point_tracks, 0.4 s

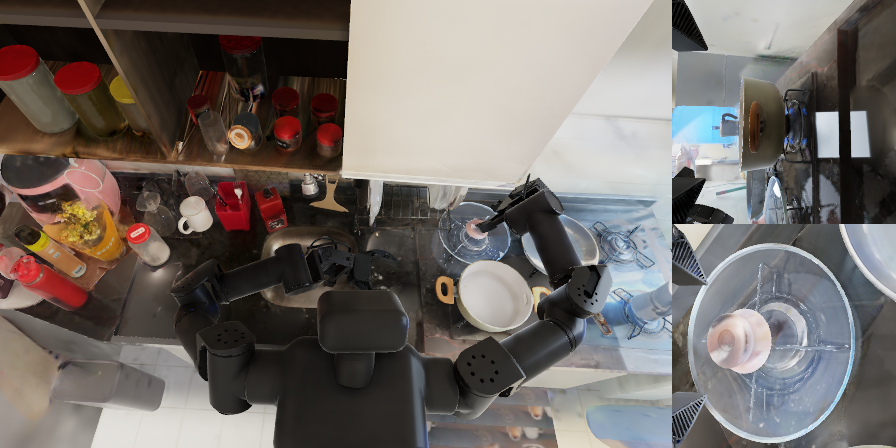R 489 -16 1278, -30 23 93, -67 64 -37, 91. L 190 169 1122, 93 28 25, 12 -86 50, 103. Camera 1271, 2 -49 -87
0: (509.8, 209.5, 1.167)
1: (492.6, 208.7, 1.299)
2: (474.9, 229.9, 1.257)
10: (363.9, 271.8, 1.092)
11: (402.3, 262.9, 1.153)
12: (400.6, 302.4, 1.092)

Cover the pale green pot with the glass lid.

0: (504.9, 214.9, 1.195)
1: (488.2, 214.1, 1.326)
2: (471.3, 234.4, 1.285)
